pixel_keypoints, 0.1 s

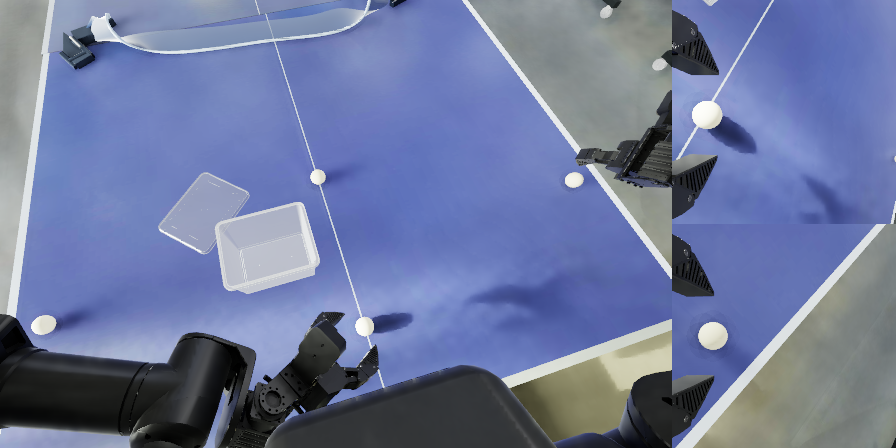R 619 -134 753, 27 -10 96, 88 42 -21, 75. L 37 205 600, 48 -14 87, 72 63 -29, 76. Camera 747, 0 -42 -91

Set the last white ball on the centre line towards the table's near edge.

R797405485742399488789424487 L485719487540696487499636490
